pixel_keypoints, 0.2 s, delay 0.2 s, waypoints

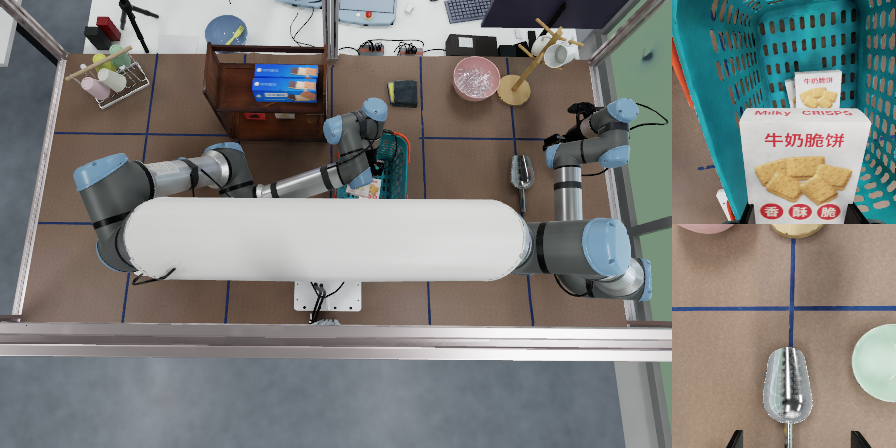R 807 -276 1477, -13 19 97, 99 3 13, 87. L 88 -167 1436, -9 56 82, 98 21 -3, 75. Camera 1611, 1 -22 -98

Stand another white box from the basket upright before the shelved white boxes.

L493372443504401459480395458
